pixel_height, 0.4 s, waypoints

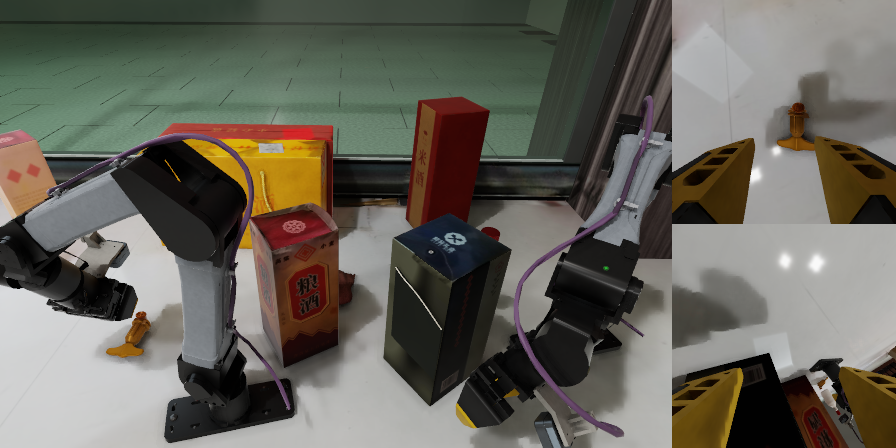R 206 531 359, -50 86 -2, -66 -39 -64, 90. L -399 513 538, -1 84 54, 99 8 -12, 57. Camera 619, 0 54 84, 100 0 0

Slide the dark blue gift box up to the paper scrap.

R465396081509502508501 L118315083497500492499
